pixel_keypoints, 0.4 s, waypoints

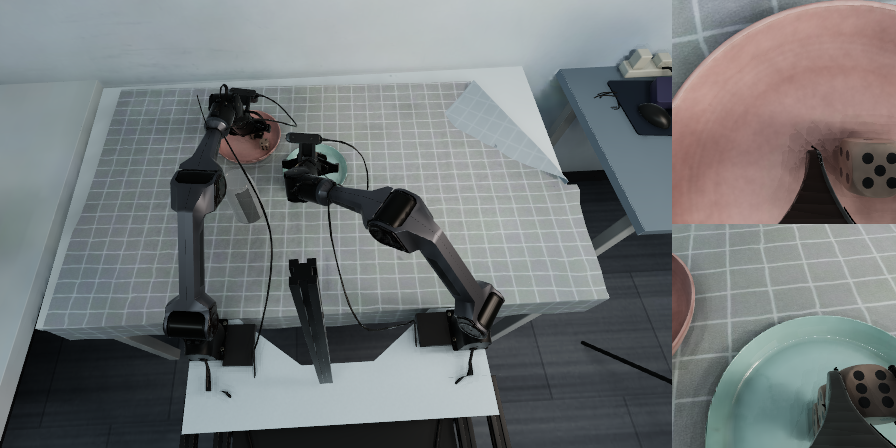R -55 -180 1062, 14 -42 90, 99 9 -11, 25. L -251 -272 1170, 8 9 99, 99 14 -9, 49. Camera 937, -2 -46 -89

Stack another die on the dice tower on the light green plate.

R470420501474400499481401503 L404343499427365499408362499
